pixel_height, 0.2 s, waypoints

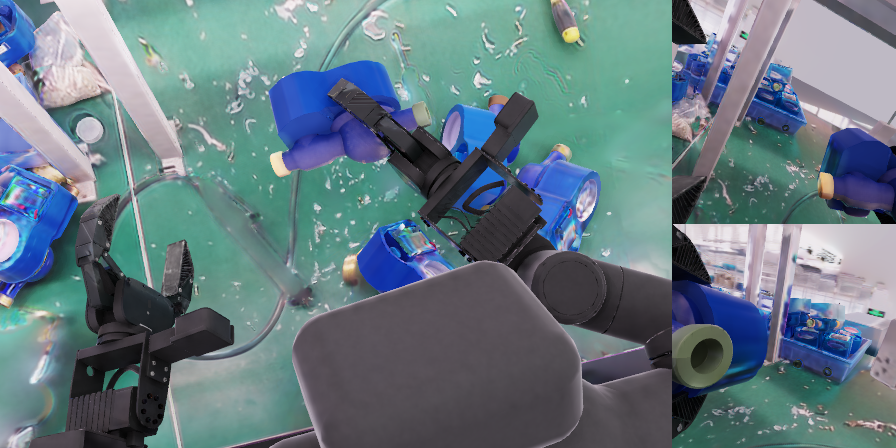R 14 942 382, -66 29 69, 34 94 -7, 85. L -214 917 245, 2 30 95, 51 82 -27, 108. Camera 1176, 0 97 24, 100 0 0

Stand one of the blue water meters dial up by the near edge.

R344108233484506503459 L162214254505507509496
